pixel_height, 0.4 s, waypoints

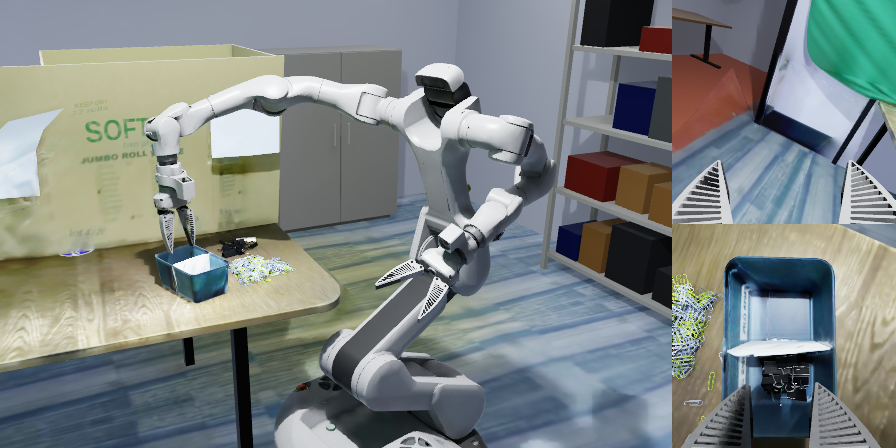R -451 690 1716, 8 99 -7, -70 0 -71, 61. L 144 660 1297, -73 38 -57, -68 -30 67, 119. Base. Camera 816, 0 34 94, 100 0 0

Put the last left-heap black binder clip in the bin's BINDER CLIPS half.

R187226173501501500549 L400301156 B500500500
